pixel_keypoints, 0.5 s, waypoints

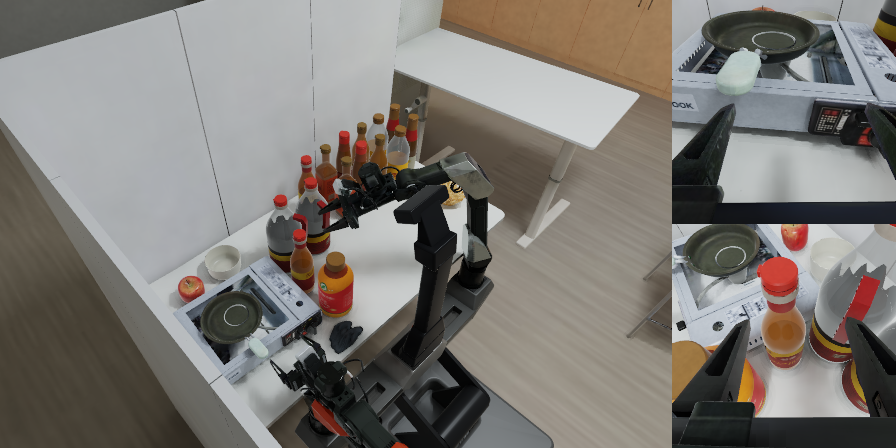R -31 -9 1265, -90 41 16, -20 -70 69, 65. L -120 319 1151, -68 -43 59, 72 -54 43, 92. Camera 1154, 0 -70 -71

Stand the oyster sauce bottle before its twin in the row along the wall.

R523477498488525494480489498
